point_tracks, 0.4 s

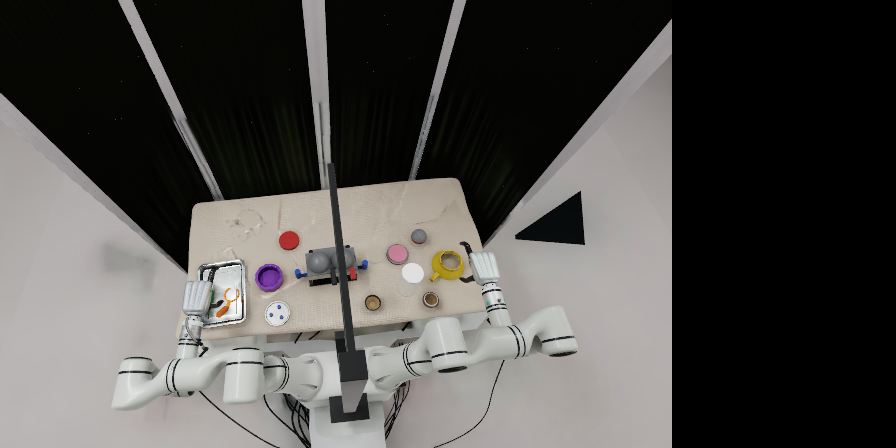R 428 128 1241, -50 -6 86, -4 -100 -8, 109, tips -23 61 144, -30 155 148, -43 76 115, -55 77 96, -72 81 90. L -385 201 1203, 48 -20 86, -3 -98 -20, 106, tips 16 61 144, 26 153 152, 28 82 89, 43 83 79, 60 85 70. Camera 1340, -2 -51 -86
0: (493.5, 267.5, 1.137)
1: (462.6, 280.6, 1.246)
2: (462.4, 243.0, 1.235)
3: (-0.023, 0.061, 0.144)
4: (-0.030, 0.155, 0.148)
5: (-0.043, 0.076, 0.115)
6: (-0.055, 0.077, 0.096)
7: (-0.072, 0.081, 0.090)
10: (188.5, 298.9, 1.100)
11: (216.7, 267.0, 1.190)
12: (220.5, 303.3, 1.215)
13: (0.016, 0.061, 0.144)
14: (0.026, 0.153, 0.152)
15: (0.028, 0.082, 0.089)
16: (0.043, 0.083, 0.079)
17: (0.060, 0.085, 0.070)

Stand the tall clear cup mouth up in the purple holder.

0: (483.2, 263.3, 1.137)
1: (458.4, 281.3, 1.245)
2: (449.9, 244.4, 1.241)
